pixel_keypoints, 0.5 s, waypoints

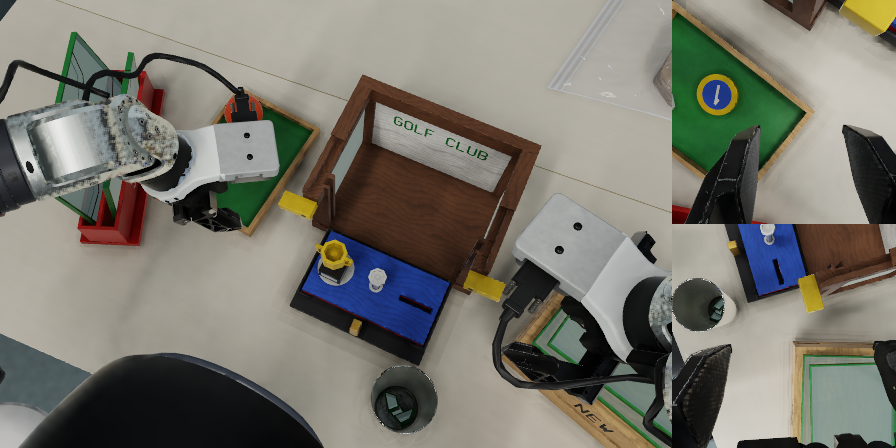R 158 64 500, -32 7 94, 65 -71 27, 83. L -104 -24 658, 37 25 89, 16 93 -33, 47. Camera 681, 0 -36 -93

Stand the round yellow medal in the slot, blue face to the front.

R833642500666708499744550502 L332363582422433573389359570
